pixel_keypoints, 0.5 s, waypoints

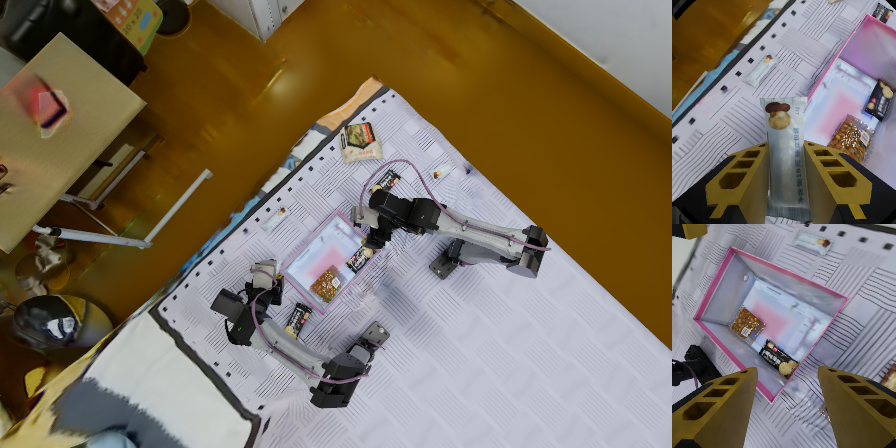R 91 24 915, -54 30 79, 11 -90 42, 61. L -193 159 912, 13 -46 88, 99 12 -9, 29. Camera 1085, 0 -12 -99

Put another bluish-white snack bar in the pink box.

R584469527549475541563452524 L456611498459570502448577496
